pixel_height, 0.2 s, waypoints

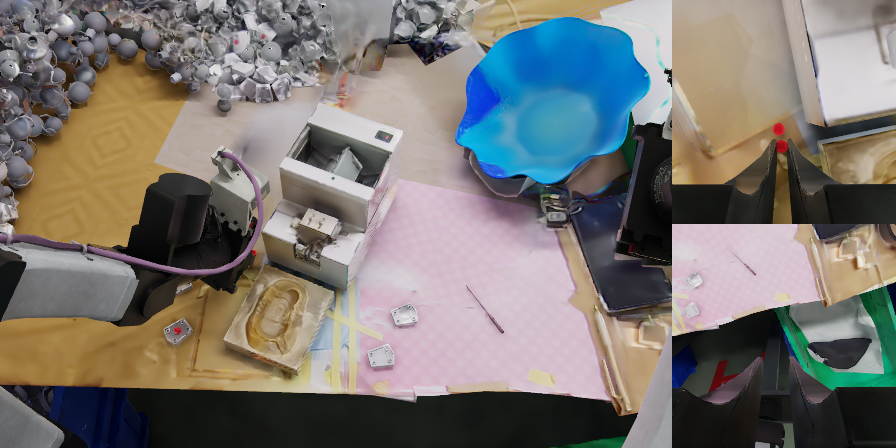R 254 487 288, 12 88 47, 96 1 -26, 19. L -121 783 448, 46 63 62, 82 -3 -58, 8. Camera 802, 0 84 54, 100 0 0

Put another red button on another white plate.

R638247316500500499501 L248250070500500500493
